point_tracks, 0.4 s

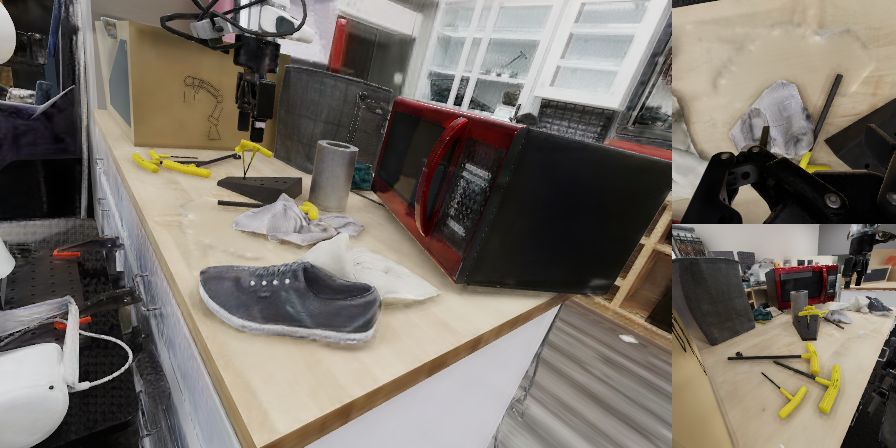R -161 -162 644, -19 90 38, -45 -43 78, 88. Camera 294, 19 -91 -37
0: (256.1, 66.8, 0.598)
1: (257.2, 143.7, 0.602)
2: (242.1, 130.3, 0.686)

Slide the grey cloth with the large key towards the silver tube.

0: (255.1, 65.6, 0.595)
1: (256.6, 142.8, 0.599)
2: (241.5, 129.7, 0.683)
